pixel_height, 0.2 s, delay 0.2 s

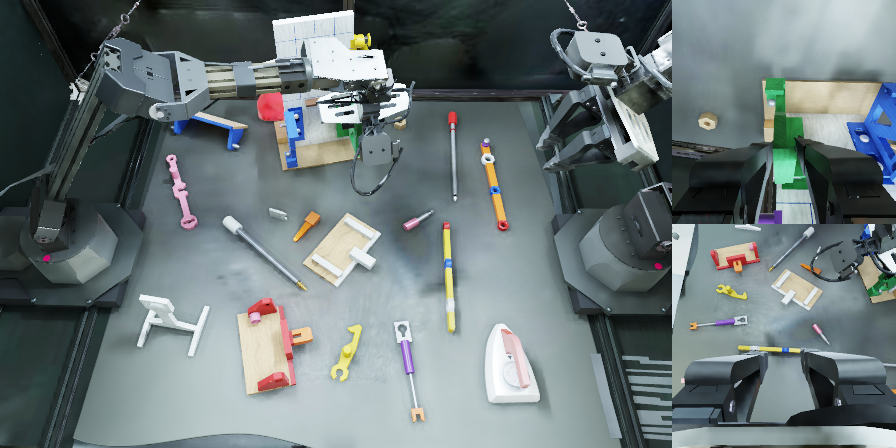R 265 495 419, -60 80 1, 2 1 100, 26. L 31 691 667, -9 92 39, -97 -1 -23, 16. Camera 810, -1 84 54, 100 1 0

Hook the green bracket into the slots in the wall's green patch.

R549155315500500500501 L356124112513500503484
